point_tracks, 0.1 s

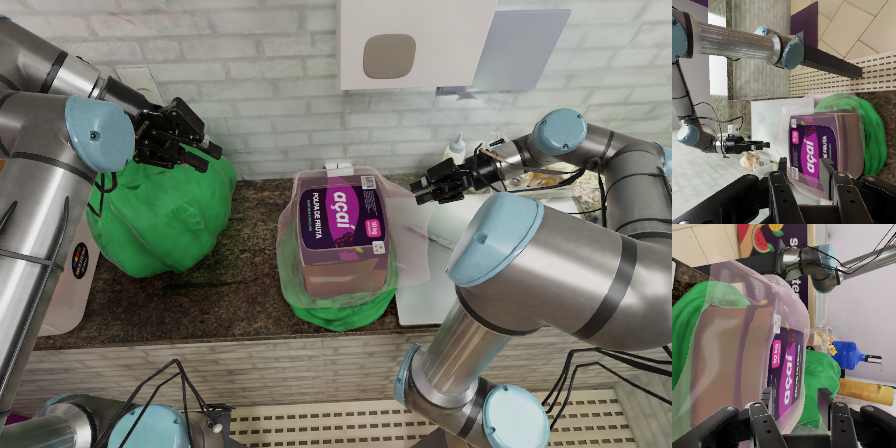R 181 -67 886, -91 32 27, -39 -42 -82, 50. L -204 -105 636, 71 37 60, -70 42 57, 36. Camera 981, 0 -56 -83
0: (471.7, 174.3, 0.854)
1: (421.1, 201.0, 0.915)
2: (414.0, 185.8, 0.858)
10: (130.8, 117.9, 0.564)
11: (198.7, 166.6, 0.652)
12: (216.9, 148.3, 0.621)

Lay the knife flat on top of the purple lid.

0: (461.1, 185.9, 0.892)
1: (420.6, 217.5, 0.964)
2: (410.5, 211.6, 0.905)
10: (131.0, 118.0, 0.565)
11: (198.8, 166.6, 0.653)
12: (217.0, 148.4, 0.621)
